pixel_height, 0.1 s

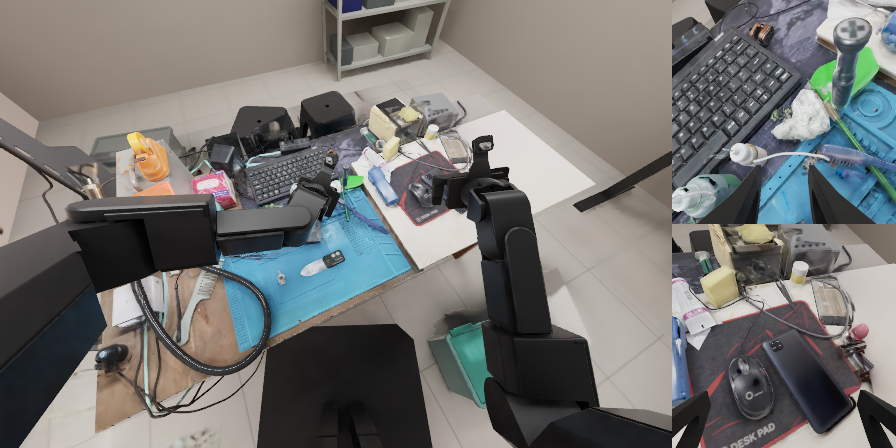R 283 407 347, 6 54 84, 99 -16 3, 99. L -37 492 376, 10 68 73, 91 24 -35, 31. Base. Camera 565, 0 87 48, 100 0 0

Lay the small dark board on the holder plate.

R457178158500500500500 L324192072490511508492 B500500500
